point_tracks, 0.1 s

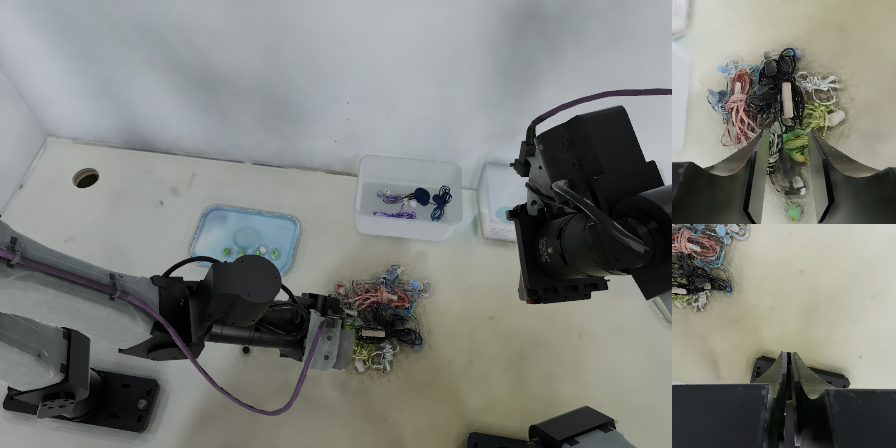R 217 72 562, -4 14 99, 99 -9 6, 4. L 14 145 677, 90 19 39, -14 98 -14, 32. Camera 715, 0 -53 -85
0: (584.5, 285.5, 0.443)
1: (517.2, 288.7, 0.561)
2: (537.4, 286.6, 0.562)
10: (261.9, 320.3, 0.630)
11: (343.3, 349.5, 0.674)
12: (348.7, 311.2, 0.681)

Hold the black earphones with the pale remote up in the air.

0: (584.5, 285.3, 0.443)
1: (518.8, 288.3, 0.561)
2: (536.0, 286.6, 0.562)
10: (263.4, 320.4, 0.626)
11: (346.0, 352.2, 0.665)
12: (352.4, 312.9, 0.672)
